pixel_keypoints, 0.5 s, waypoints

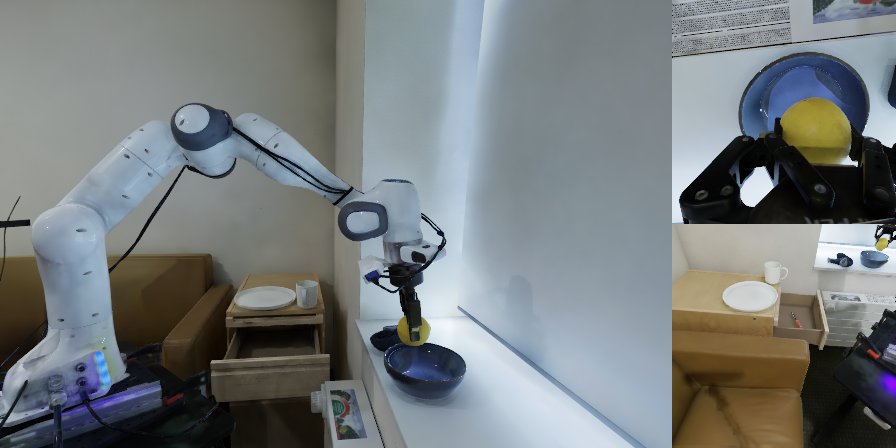R 174 245 761, 13 98 13, 4 -13 99, 61. Camera 713, 1 -99 -13

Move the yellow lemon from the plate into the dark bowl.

R575584501583666526580654473
